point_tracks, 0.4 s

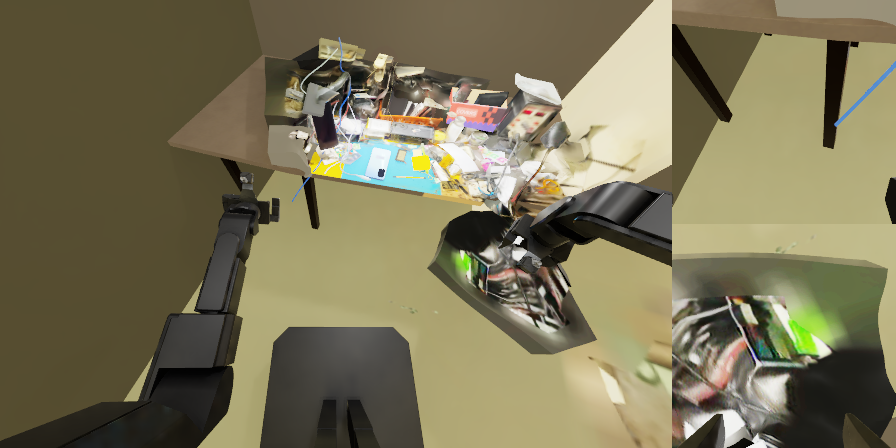R 443 71 531, -1 51 86, -71 -61 35, 55. L -234 -71 640, -7 -45 89, 99 7 12, 99. Base. Camera 597, 0 -50 -86
0: (557.4, 229.1, 0.428)
1: (529.3, 262.7, 0.518)
2: (499.2, 242.9, 0.544)
10: (245.7, 217.0, 0.533)
11: (278.2, 202.1, 0.647)
12: (237.2, 198.7, 0.633)
base: (0.000, 0.000, 0.000)

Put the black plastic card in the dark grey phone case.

0: (557.4, 229.1, 0.428)
1: (529.3, 262.8, 0.518)
2: (499.0, 242.9, 0.544)
base: (0.019, -0.006, 0.026)
